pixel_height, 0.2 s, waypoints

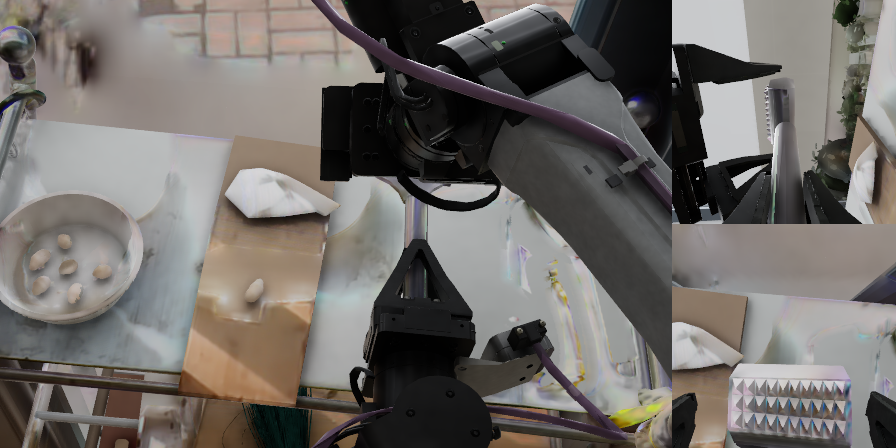R 93 576 470, -1 85 52, 100 0 1, 89. L 97 590 372, 6 2 100, -3 100 -1, 15. Camera 714, 5 82 56, 100 -6 0

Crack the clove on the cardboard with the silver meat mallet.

R409151133499501499501 L416264123500500500485
